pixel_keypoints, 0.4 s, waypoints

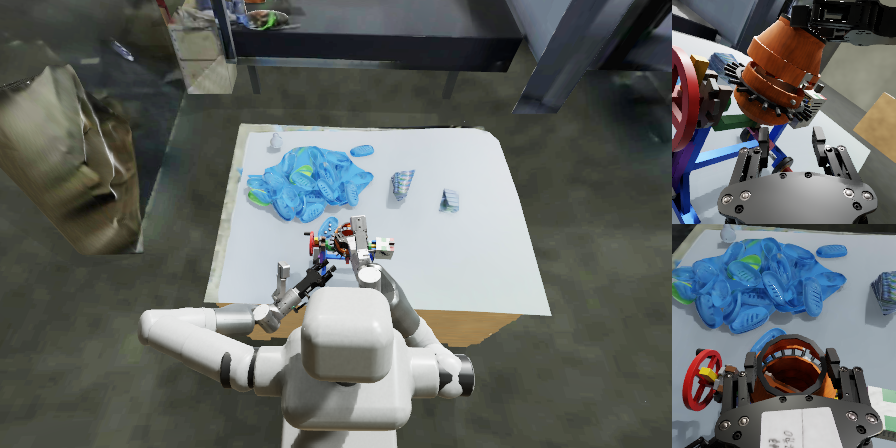R 45 24 1133, -17 -55 82, 98 -15 11, 61. L -27 142 1174, 74 -63 25, 54 33 -77, 40. Camera 1243, 1 -51 -86

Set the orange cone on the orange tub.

R522548500504515500524510499 L465600500496568503488559497
